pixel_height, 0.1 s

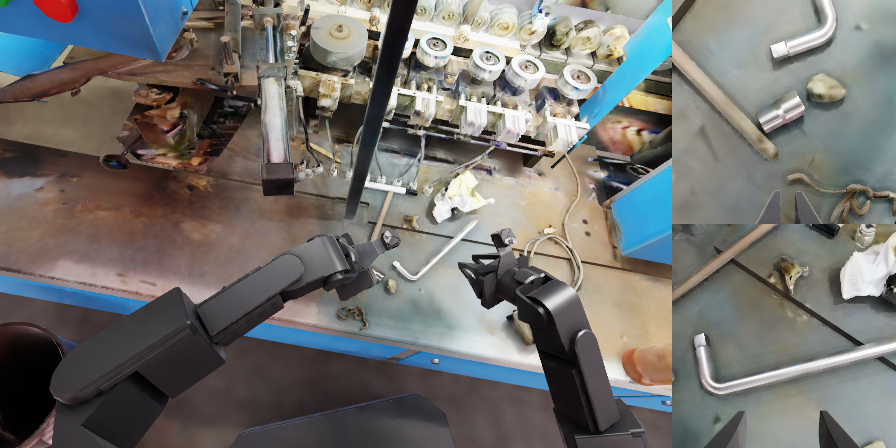R 323 636 243, -34 69 64, 88 0 48, 32. L 111 654 228, 47 86 22, 42 1 -91, 6. Camera 766, 8 89 44, 100 -9 0

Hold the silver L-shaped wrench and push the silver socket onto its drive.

R470263130500500500501 L362268104502515503502
